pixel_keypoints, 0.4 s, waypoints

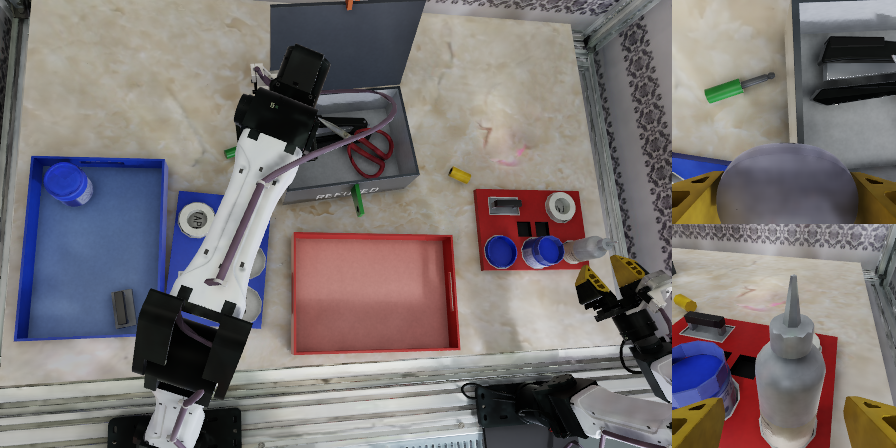R 486 77 891, -33 -88 35, 94 -26 23, 59. L -93 -123 759, -16 -8 98, 98 -11 15, 58. Camera 860, 19 -21 -96

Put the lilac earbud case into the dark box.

R799655500745572499782552501 L507364538504383529481387536
